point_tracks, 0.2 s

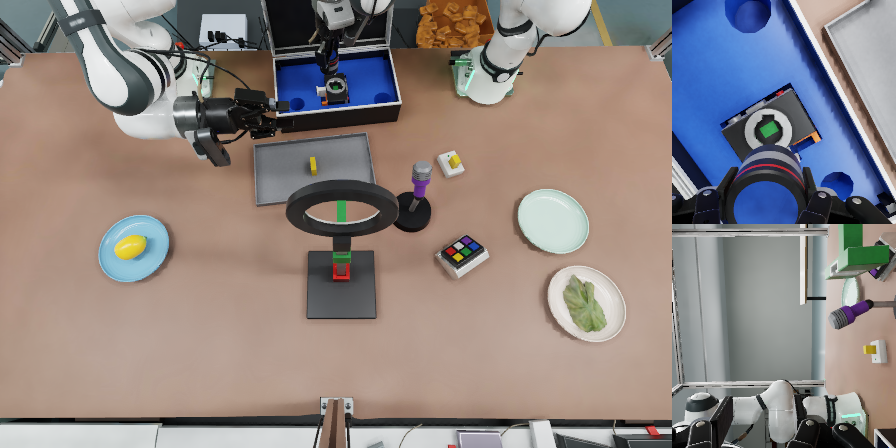R -104 -233 703, 100 -2 -1, 2 32 95, 54. L -18 -480 979, -2 34 94, -42 85 -31, 57. Camera 943, -1 -33 -94
0: (231.4, 116.1, 0.705)
1: (284.4, 103.4, 0.668)
2: (289.8, 125.5, 0.739)
10: (330.0, 26.4, 0.866)
11: (324.2, 71.9, 0.967)
12: (335.3, 53.8, 0.991)

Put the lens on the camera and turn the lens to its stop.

0: (231.6, 116.2, 0.705)
1: (284.6, 103.5, 0.668)
2: (290.0, 125.5, 0.738)
10: (328.6, 31.5, 0.886)
11: (326.8, 70.6, 0.994)
12: (331.9, 61.8, 1.005)
